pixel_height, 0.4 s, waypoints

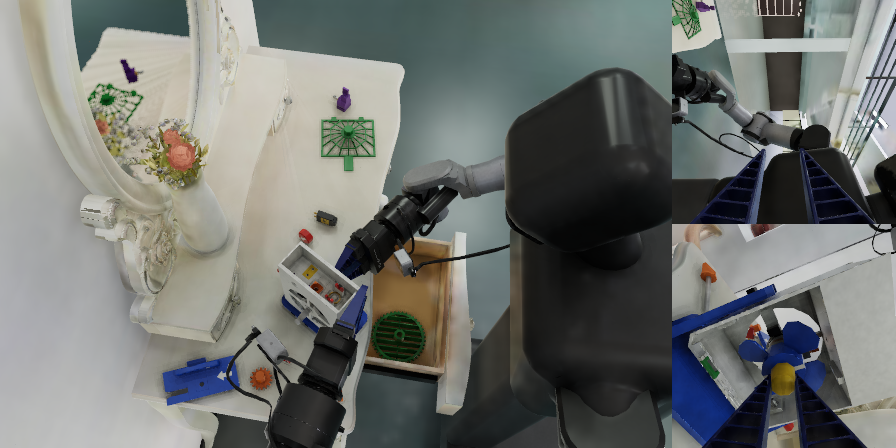R -3 1026 447, -65 3 -76, -26 -95 18, 24. L 37 750 304, 35 0 94, 0 -100 0, 36. Camera 1124, 0 87 49, 100 0 0

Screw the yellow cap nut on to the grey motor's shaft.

R335282098506499508476 L361296375500500500501
